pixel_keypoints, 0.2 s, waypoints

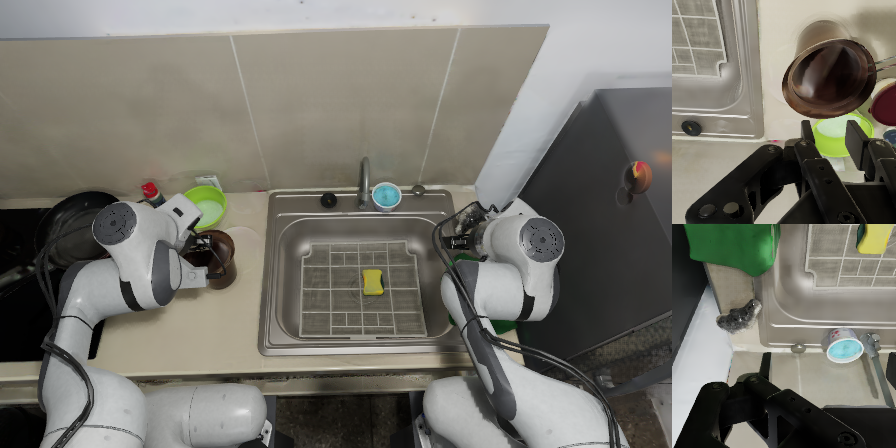R 309 42 972, -2 5 100, -100 3 -2, 87. L -333 54 969, 2 16 99, -100 6 1, 30. Camera 1208, -1 -50 -87

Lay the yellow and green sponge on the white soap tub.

R633537540637532536594533535 L339512532355528526363527527
